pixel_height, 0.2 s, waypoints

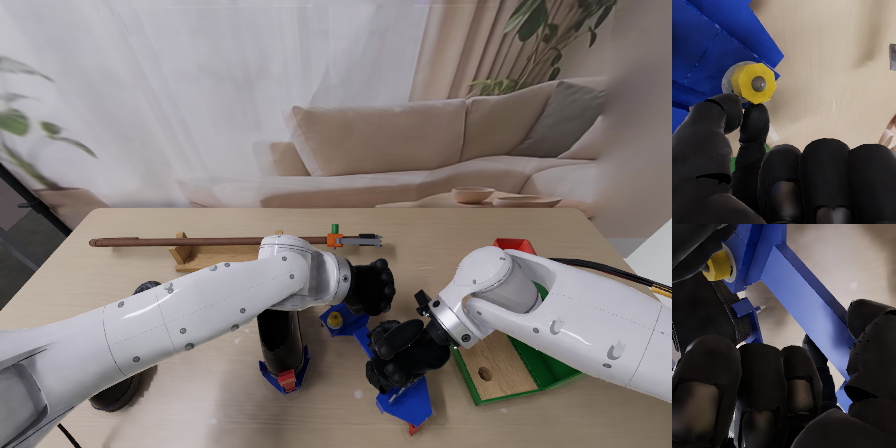R 77 545 182, -10 98 17, 89 1 45, 26, tips -11 -131 202, 8 -165 202, -4 -124 119, -5 -129 104, 21 -117 96. L 64 531 274, 0 99 -11, 89 5 45, 0, tips -9 151 198, 13 143 172, -4 128 108, 4 136 94, 15 128 80. Camera 622, -1 72 70, 100 1 0

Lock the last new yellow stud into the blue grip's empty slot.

R380360076500500500474t500500500i500500500m500500500r500500500l500500500 L369309090500500500507t501501500i497512511l500500500
